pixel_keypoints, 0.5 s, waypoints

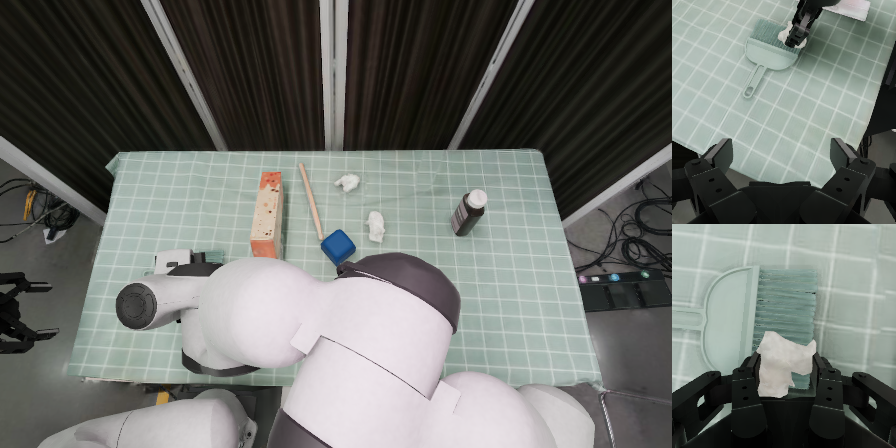R -308 149 888, -3 8 100, 100 -8 3, 42. L -551 166 724, 45 14 88, 40 85 -34, 85. Camera 915, 1 -38 -93

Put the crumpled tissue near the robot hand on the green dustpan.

R352601498352595498390591499 L140634500220664502213593499
